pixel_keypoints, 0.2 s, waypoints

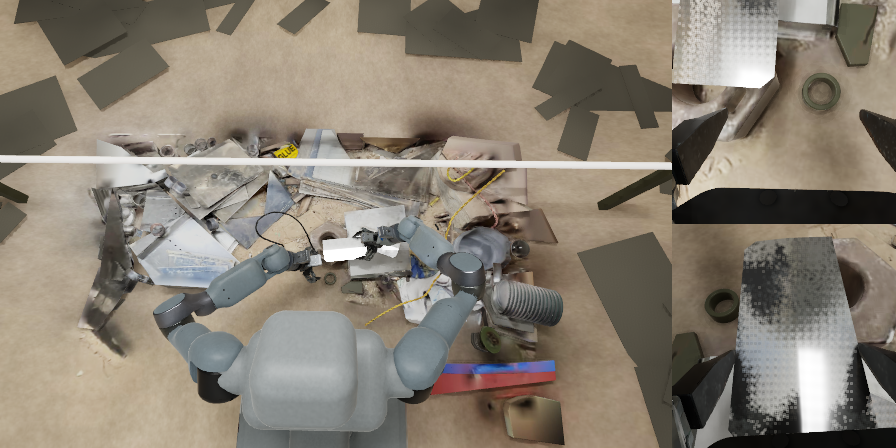R 78 103 1509, -69 29 66, -10 -95 31, 97. L -69 176 1465, 47 18 86, 16 95 -28, 101. Camera 1572, -1 -32 -95

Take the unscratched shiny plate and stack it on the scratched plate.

R560525501536540511539515502 L477566495488598497490551500
